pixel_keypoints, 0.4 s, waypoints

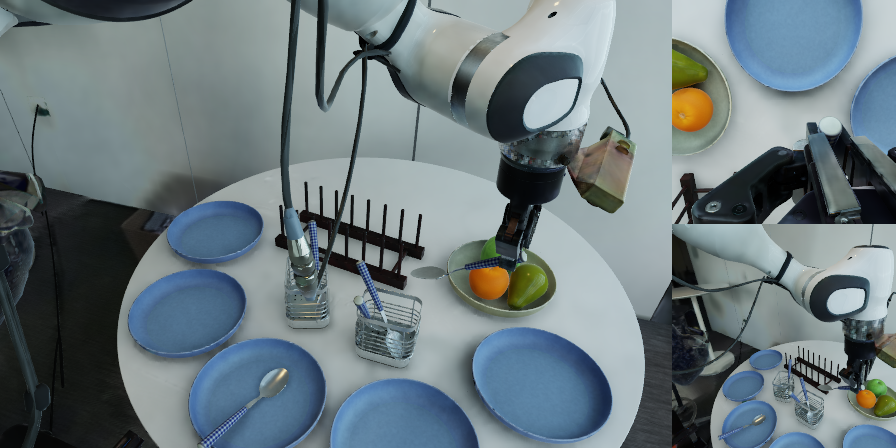R 241 47 690, 4 79 61, -51 54 -67, 15. Camera 710, 0 -80 -60

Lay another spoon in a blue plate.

R812613488758682496753694512
